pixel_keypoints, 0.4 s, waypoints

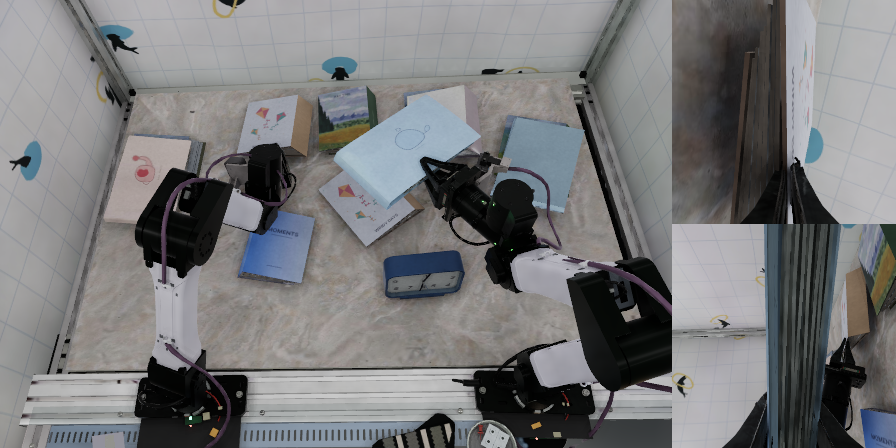R 163 -102 900, -63 -64 43, 6 51 86, 19. L -139 -168 1125, -1 -65 76, -22 -74 -64, 4. Camera 943, -5 -49 -87

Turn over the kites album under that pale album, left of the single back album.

R640478500590410509589419491 L435424480439366477441375474
